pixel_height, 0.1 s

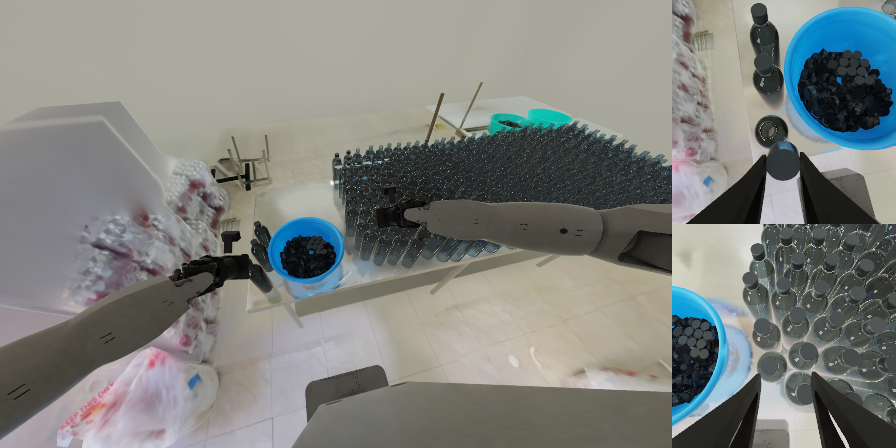R 176 540 475, -13 77 62, 98 0 19, 44. L -303 557 292, -1 81 59, 100 0 2, 27. Base. Head -11 50. Camera 857, -1 77 63, 100 1 0

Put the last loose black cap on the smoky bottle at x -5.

R383218317500500500501 L240268297500499501489 B500500500
